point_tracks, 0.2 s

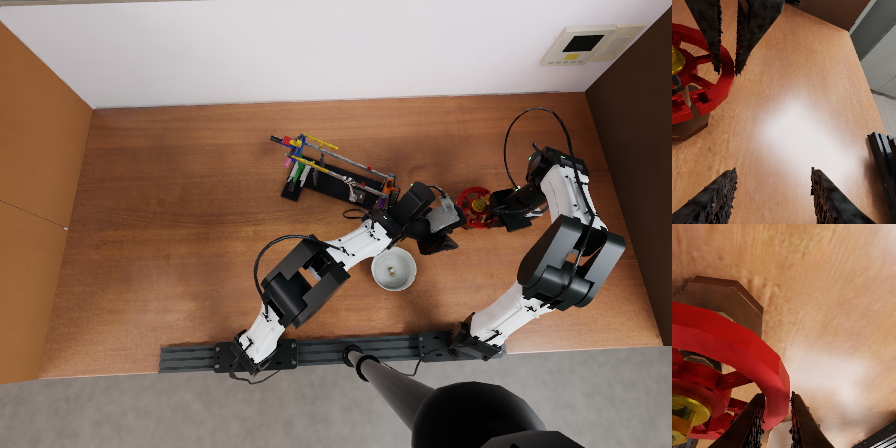R 396 -2 904, -24 40 89, 30 90 -32, 12. L 284 36 860, 87 25 43, 8 78 -62, 40. Camera 949, 0 -31 -95
0: (522.0, 202.3, 0.798)
1: (486.4, 217.7, 0.910)
2: (491.9, 229.0, 0.899)
10: (413.8, 226.5, 0.809)
11: (455.1, 248.6, 0.842)
12: (448.1, 229.1, 0.879)

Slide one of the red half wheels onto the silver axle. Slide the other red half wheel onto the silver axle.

0: (520.3, 201.3, 0.800)
1: (485.7, 218.3, 0.910)
2: (489.0, 225.2, 0.904)
10: (413.7, 226.5, 0.809)
11: (455.0, 248.6, 0.842)
12: (448.0, 229.1, 0.879)
